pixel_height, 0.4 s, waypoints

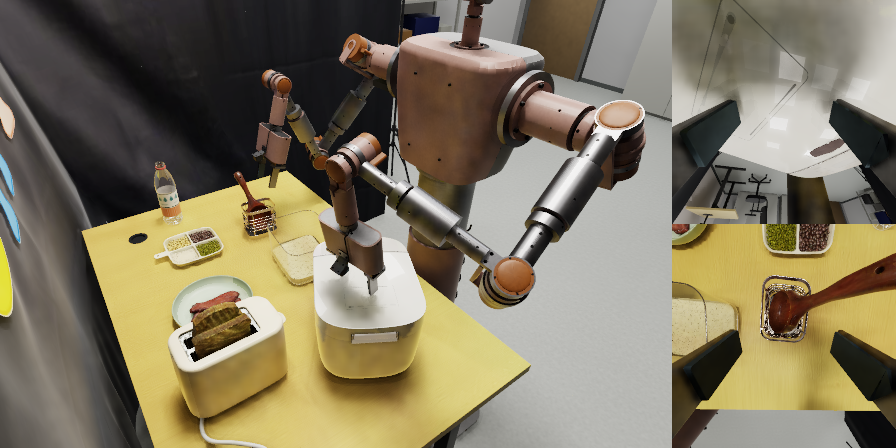R -220 657 1214, -23 96 -17, -55 1 83, 78. L 49 629 709, 15 98 14, -69 0 72, 78. Camera 847, 0 56 83, 100 0 0

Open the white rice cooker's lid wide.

R267179190500500500500 L358280212501501500500
